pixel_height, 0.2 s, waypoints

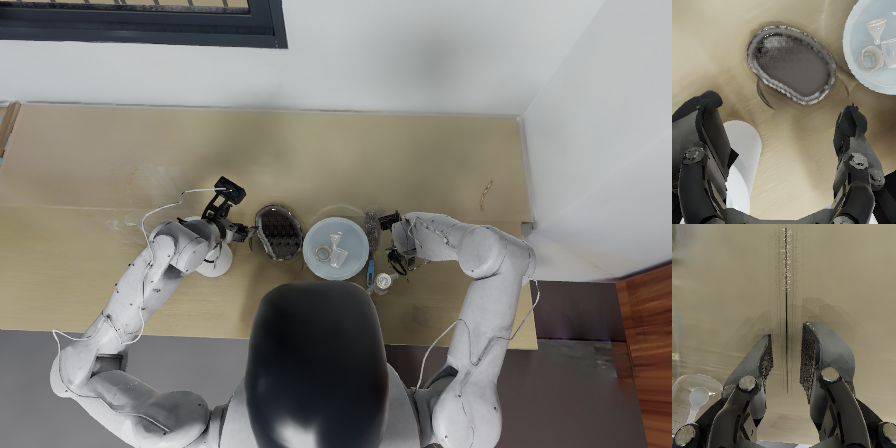R 201 1261 343, 0 100 0, 96 0 28, 20. L -250 1003 376, 32 79 52, 86 0 -52, 78. Camera 1273, 0 94 34, 100 0 0

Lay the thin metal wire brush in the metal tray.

R401260010501500500480 L240221272501499500501
